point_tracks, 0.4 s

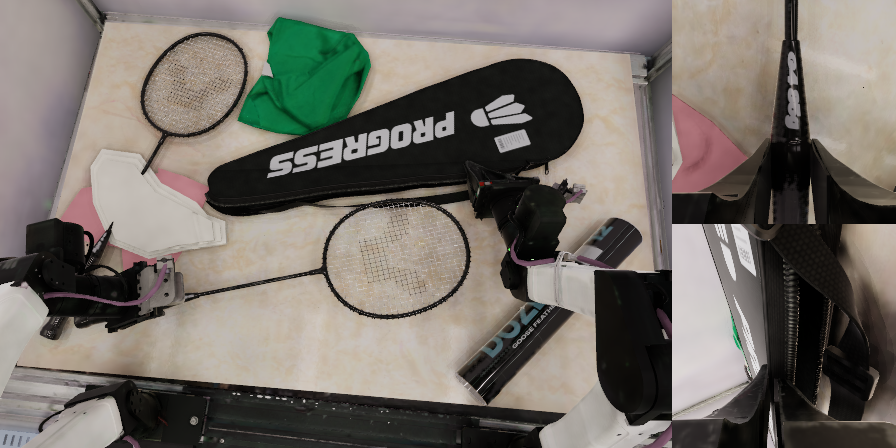R 253 -101 791, -5 -75 66, 2 66 75, 2. L -295 134 719, 55 17 82, 19 93 -32, 26. Camera 776, -1 -26 -97
0: (492.2, 217.3, 0.712)
1: (474.9, 164.3, 0.783)
2: (472.3, 173.2, 0.799)
10: (86.2, 302.6, 0.621)
11: (160.5, 317.5, 0.712)
12: (158.8, 290.6, 0.727)

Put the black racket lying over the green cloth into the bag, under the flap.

0: (498.8, 200.8, 0.680)
1: (477.1, 159.1, 0.770)
2: (475.3, 168.9, 0.782)
10: (86.1, 302.6, 0.621)
11: (160.0, 309.8, 0.716)
12: (159.3, 298.0, 0.723)
